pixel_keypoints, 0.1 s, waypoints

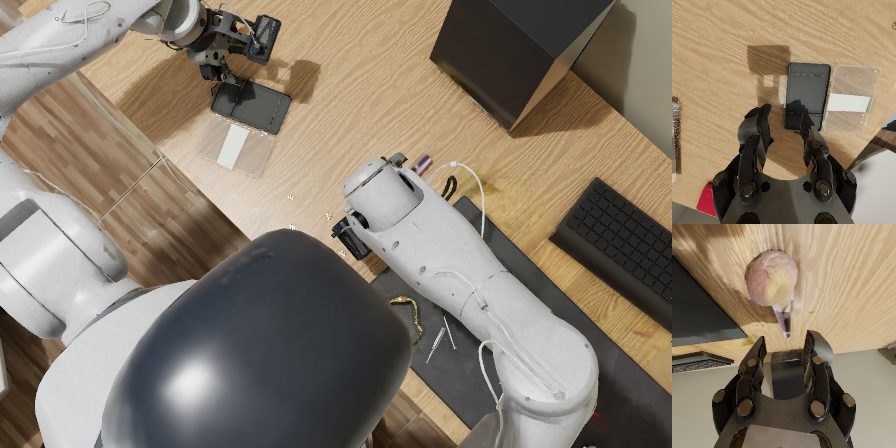R 111 -68 1249, 19 -15 97, -66 -75 1, 51. L -156 -257 1268, 44 25 86, -30 95 -13, 38. Camera 1275, 0 -17 -99

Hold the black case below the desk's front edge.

R568414498580451499551408503 L374223514405296515417254515
